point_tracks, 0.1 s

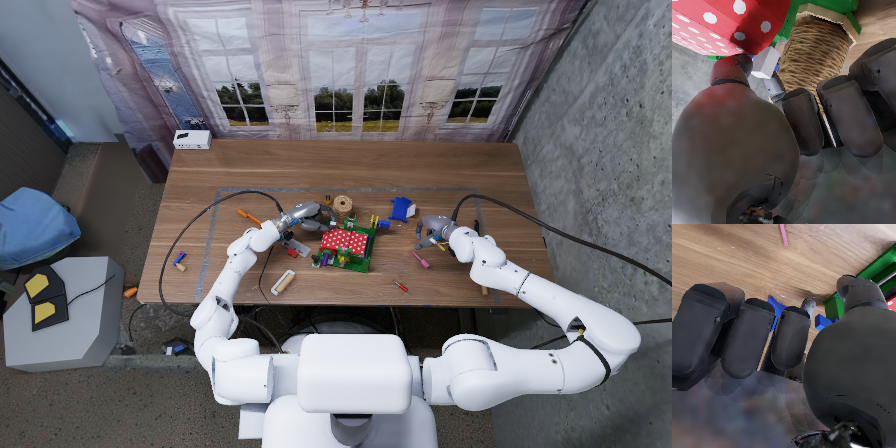R 263 59 1275, -17 59 79, -27 74 -61, 27, tips -65 -142 233, -61 -175 232, -26 -135 139, -12 -144 129, 5 -151 122. L -9 -1 1417, 70 47 54, 23 -86 46, 16, tips -66 155 217, -65 178 216, -32 147 125, -13 153 117, 9 153 118. Camera 1335, 1 -48 -88
0: (432.0, 219.9, 1.180)
1: (419.5, 236.9, 1.289)
2: (417.3, 248.1, 1.260)
3: (-0.065, -0.142, 0.233)
4: (-0.061, -0.175, 0.232)
5: (-0.026, -0.135, 0.139)
6: (-0.012, -0.144, 0.129)
7: (0.005, -0.151, 0.122)
10: (308.4, 207.1, 1.352)
11: (334.5, 219.4, 1.425)
12: (332.3, 228.0, 1.408)
13: (-0.066, 0.155, 0.217)
14: (-0.065, 0.178, 0.216)
15: (-0.032, 0.147, 0.125)
16: (-0.013, 0.153, 0.117)
17: (0.009, 0.153, 0.118)

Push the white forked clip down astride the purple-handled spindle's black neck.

0: (432.0, 219.9, 1.180)
1: (419.6, 236.7, 1.290)
2: (417.3, 248.4, 1.260)
10: (298.2, 201.5, 1.331)
11: (325.4, 213.5, 1.404)
12: (322.9, 222.8, 1.387)
